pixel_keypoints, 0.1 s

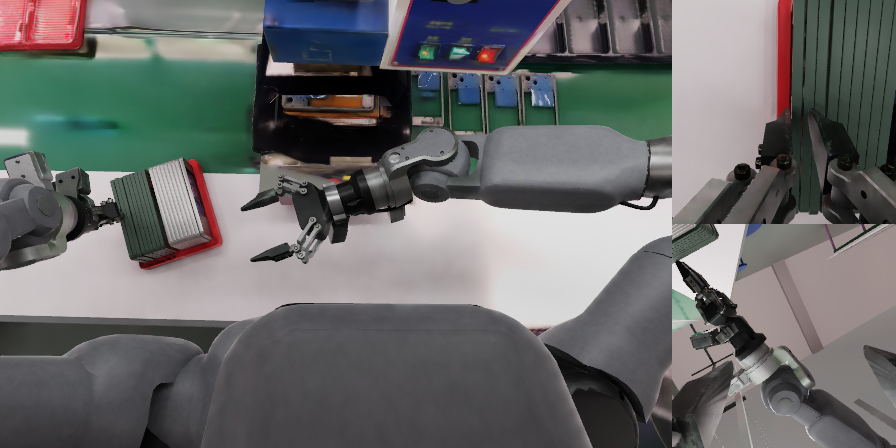R -131 14 638, -94 33 5, 27 84 -48, 87. L -409 -13 801, -7 -3 100, 95 -32 6, 14. Camera 880, 0 -18 -98

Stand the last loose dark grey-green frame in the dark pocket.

R488474500407468502419563498 L251491498291486498276493498
